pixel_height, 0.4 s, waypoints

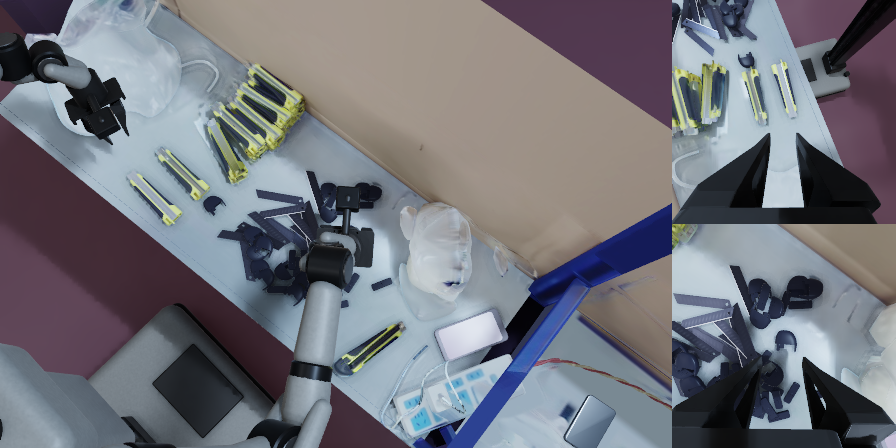R 18 1301 300, 4 92 40, 100 -1 -8, 50. L -411 1238 485, 25 87 -43, -86 0 -50, 31. Camera 1368, 0 97 24, 100 0 0

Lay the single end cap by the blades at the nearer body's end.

R349237016501506500501 L117135130500500500498
